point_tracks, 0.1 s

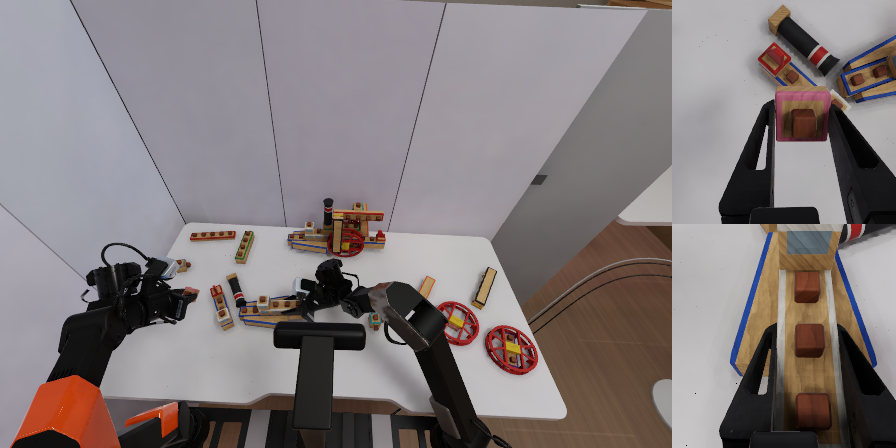R -148 242 810, -93 28 24, -5 -73 68, 32. L -364 173 686, 19 1 98, 95 23 -19, 30. Camera 808, 4 -69 -72
0: (322.8, 298.1, 0.781)
1: (284.4, 315.6, 0.793)
2: (285.8, 299.0, 0.828)
10: (146.7, 308.0, 0.568)
11: (197.2, 297.0, 0.681)
12: (179.7, 291.2, 0.690)

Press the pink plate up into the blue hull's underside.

0: (322.8, 298.9, 0.781)
1: (285.1, 311.9, 0.804)
2: (285.6, 305.3, 0.818)
10: (146.6, 308.0, 0.568)
11: (191.9, 295.3, 0.684)
12: (185.0, 293.0, 0.688)
